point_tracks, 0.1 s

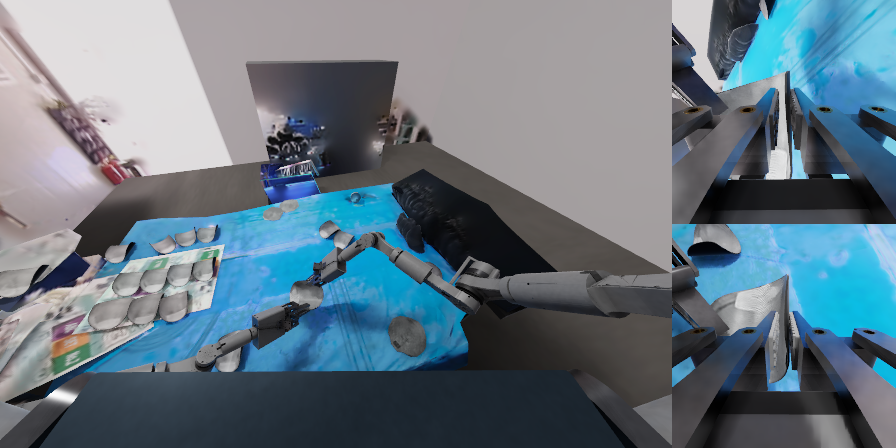R -104 235 766, -63 57 53, 0 -69 73, 9. L -120 327 729, 67 -4 74, 0 100 5, 9. Base. Camera 869, 0 -73 -68
0: (328.3, 268.7, 0.702)
1: (310.1, 284.9, 0.756)
2: (310.8, 278.4, 0.777)
10: (277.4, 321.6, 0.640)
11: (305.2, 312.1, 0.730)
12: (305.2, 304.7, 0.728)
base: (0.000, 0.000, 0.000)

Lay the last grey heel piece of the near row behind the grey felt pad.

0: (328.3, 268.8, 0.702)
1: (310.3, 283.9, 0.759)
2: (310.8, 279.5, 0.774)
10: (277.4, 321.7, 0.640)
11: (305.3, 316.0, 0.730)
12: (305.1, 301.1, 0.728)
base: (0.000, 0.000, 0.001)
